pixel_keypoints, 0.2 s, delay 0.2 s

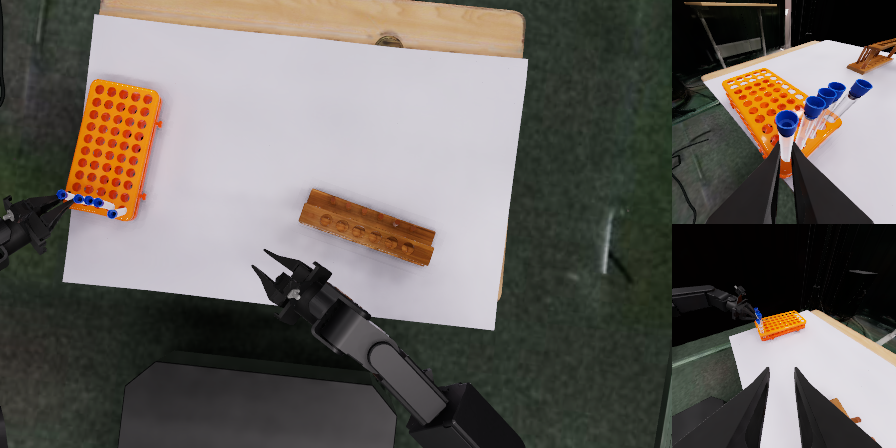R -111 60 1286, -75 -56 36, 61 -79 3, 27. L -469 -43 1445, 73 -55 42, 62 79 -4, 11. Camera 1507, 0 -4 -100

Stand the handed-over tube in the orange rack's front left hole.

R486626500419577500439537500 L172520500242480500225448501
